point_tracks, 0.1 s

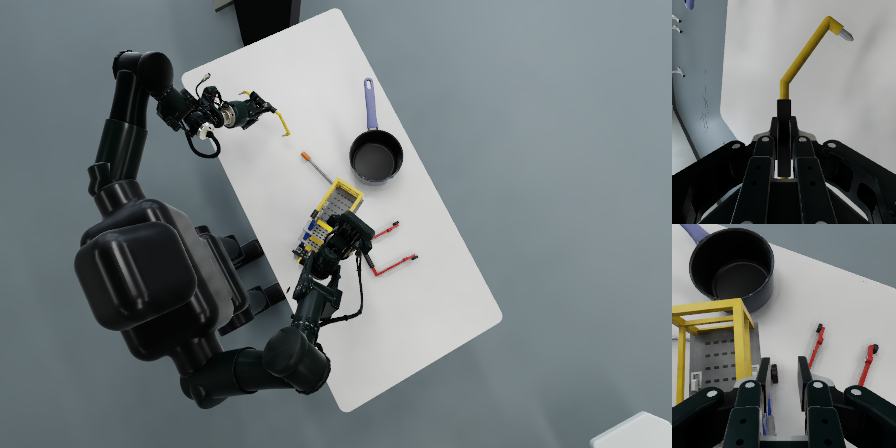R 61 2 1259, 35 -31 89, 77 64 -8, 24. L -216 -363 1464, 59 -33 74, -45 62 64, 13. Camera 1512, 0 -14 -99
0: (344.0, 240.0, 1.152)
1: (352.5, 219.6, 1.260)
2: (365.1, 230.0, 1.257)
10: (238.1, 113.4, 1.375)
11: (264.7, 111.5, 1.475)
12: (268.5, 103.3, 1.454)

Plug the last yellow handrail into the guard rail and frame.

0: (341.3, 225.5, 1.154)
1: (347.5, 207.6, 1.265)
2: (360.9, 216.9, 1.261)
10: (240.0, 114.9, 1.370)
11: (269.1, 110.6, 1.461)
12: (271.7, 106.1, 1.447)
